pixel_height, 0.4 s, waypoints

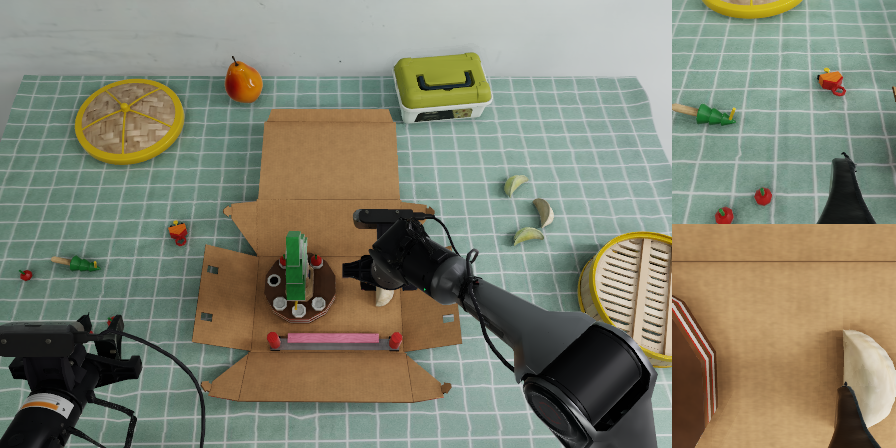R 84 794 325, 1 98 21, 100 -1 0, 37. L -303 647 199, 0 52 85, 100 0 0, 35. Camera 851, 0 88 47, 100 0 0

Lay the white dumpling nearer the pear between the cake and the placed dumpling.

R386277065499500501499 L100326204500500500501
